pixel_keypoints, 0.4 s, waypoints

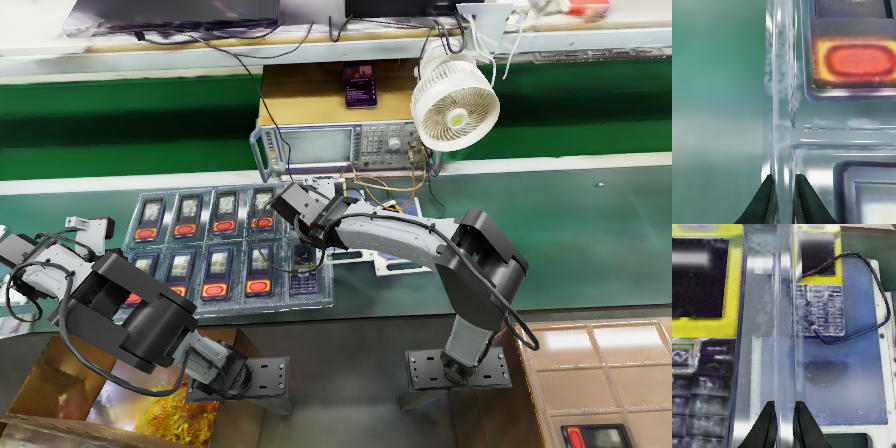R -27 -7 841, -1 -12 99, 99 -11 -1, 10. L -464 80 800, -1 -7 100, 99 -11 1, 10. Camera 842, -2 -51 -86

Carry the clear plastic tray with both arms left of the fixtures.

R459502528459489523467488524 L222565539266540531257541531
